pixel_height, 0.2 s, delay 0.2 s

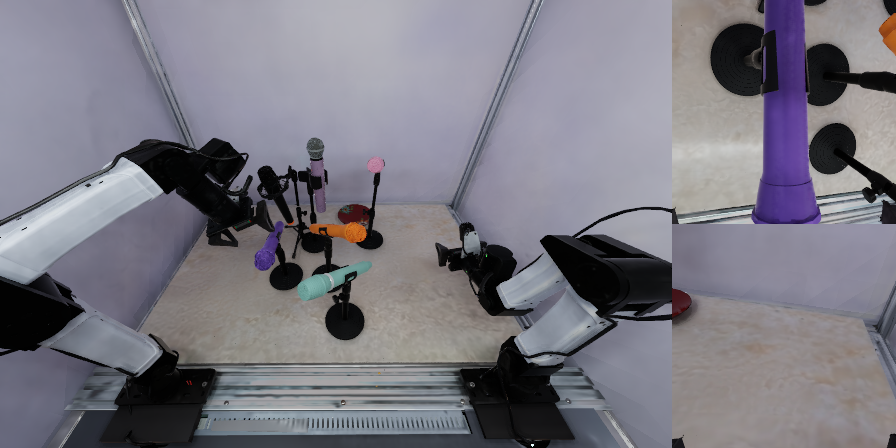R 381 541 535, -10 17 98, 99 -12 12, 95. L -205 385 412, 31 92 26, 93 -35 14, 95. Camera 662, 0 65 76, 100 0 0

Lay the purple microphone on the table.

R452244120 L263242242501500500500
